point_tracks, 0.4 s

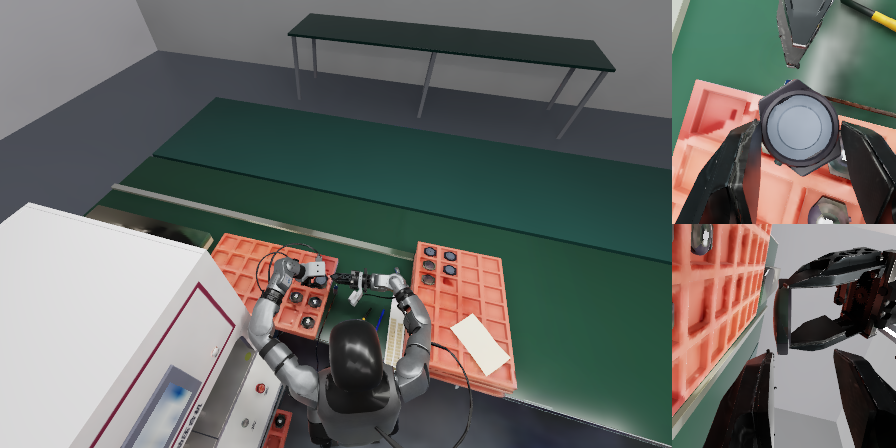R -9 195 1021, -98 -7 17, -12 -44 -89, 33. L -60 200 1026, 59 36 72, 2 89 -46, 44. Camera 1104, 0 -63 -78
0: (366.8, 281.3, 1.001)
1: (334.5, 279.8, 1.045)
2: (332.6, 275.9, 0.998)
10: (296.5, 271.1, 0.939)
11: (319.4, 287.7, 1.011)
12: (319.5, 270.5, 1.040)

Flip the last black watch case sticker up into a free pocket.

0: (363.9, 281.0, 1.003)
1: (331.8, 279.7, 1.048)
2: (329.7, 275.9, 0.999)
10: (298.1, 270.1, 0.933)
11: (321.8, 284.3, 1.008)
12: (321.5, 269.8, 1.032)
